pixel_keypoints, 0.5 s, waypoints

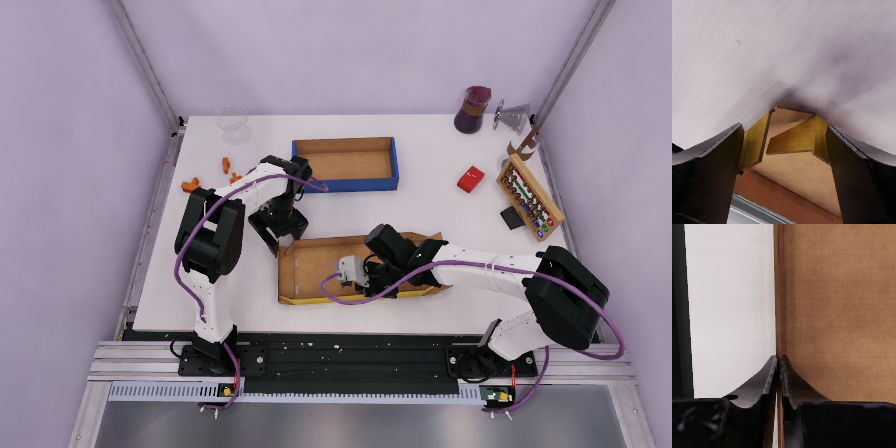R 80 168 962, -56 43 71, -6 -87 48, 3. L -135 54 1040, -22 53 82, 73 -47 50, 67. Camera 966, -2 -49 -87

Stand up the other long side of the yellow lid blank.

R567577508533602513532593509 L457497486464523489439555478
